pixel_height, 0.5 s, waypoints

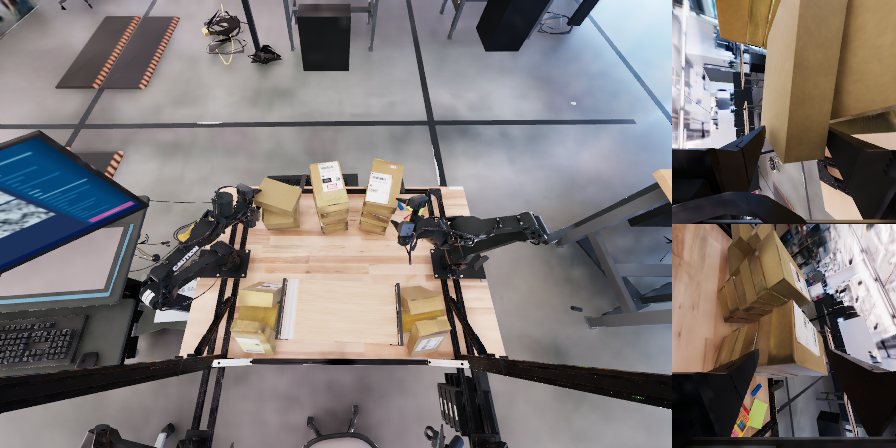R 205 762 410, -57 40 72, 12 -82 56, 80. L -314 855 521, 47 45 76, -13 89 -44, 63. Camera 1051, -1 90 43, 100 1 0

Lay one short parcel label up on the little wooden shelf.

R396211290500500500500 L258194221500500500463
